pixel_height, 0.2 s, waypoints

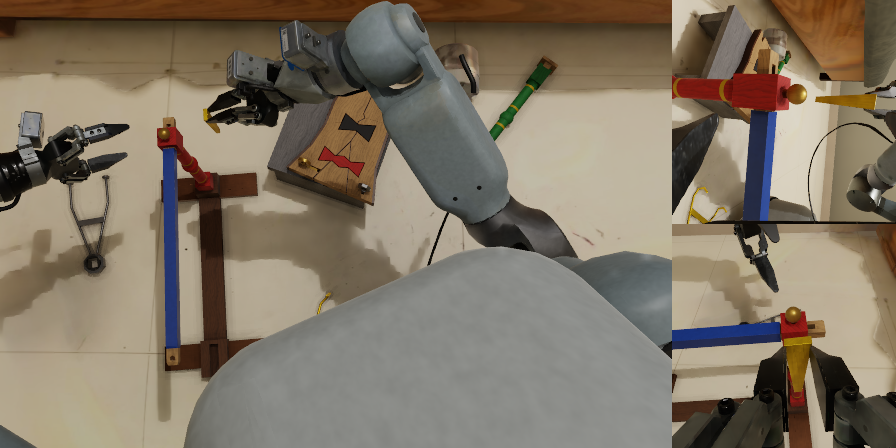R -182 811 343, -81 58 -6, -6 1 100, 16. L -318 853 318, 83 35 43, 35 -93 10, 101. Camera 1203, 0 98 22, 100 0 0

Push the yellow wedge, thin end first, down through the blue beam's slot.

R189107402497500504484 L128141350500500500501
